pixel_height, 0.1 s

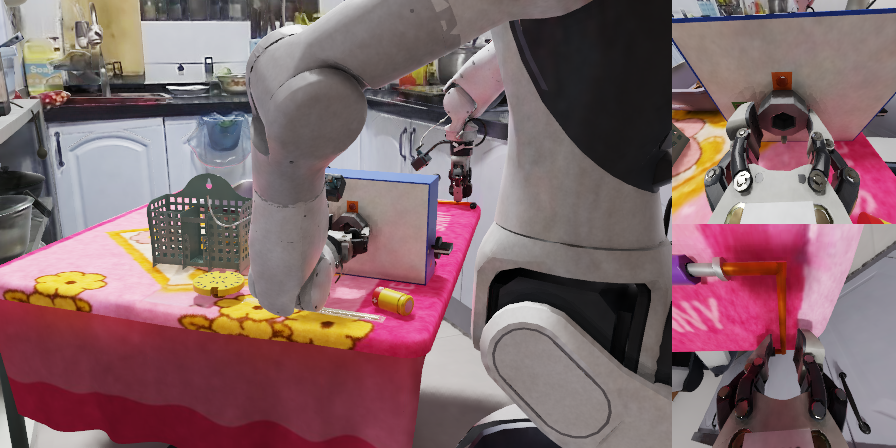R 318 373 1548, 1 100 0, 34 0 94, 29. L 23 306 1024, 36 -2 93, 93 0 -36, 61. Camera 395, 0 28 96, 100 0 0

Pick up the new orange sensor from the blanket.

R458200015500500500501 L350231089500500500459
